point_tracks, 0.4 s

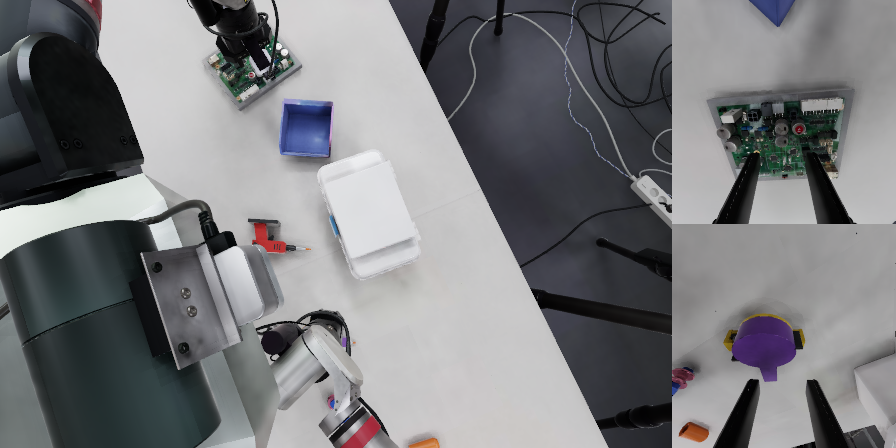R -9 234 828, 17 9 98, 12 -99 7, 47. L -201 -398 921, 2 16 99, -83 55 -7, 47. Camera 918, 0 -15 -99
0: (319.9, 347.6, 0.710)
1: (329.9, 351.5, 0.825)
2: (333.8, 319.3, 0.830)
10: (236.5, 19.7, 0.803)
11: (237.9, 61.5, 0.919)
12: (262.4, 46.7, 0.924)

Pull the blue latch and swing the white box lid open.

0: (320.0, 351.8, 0.716)
1: (331.1, 360.6, 0.827)
2: (335.6, 327.7, 0.837)
10: (236.4, 19.7, 0.803)
11: (237.8, 61.5, 0.919)
12: (262.4, 46.7, 0.924)
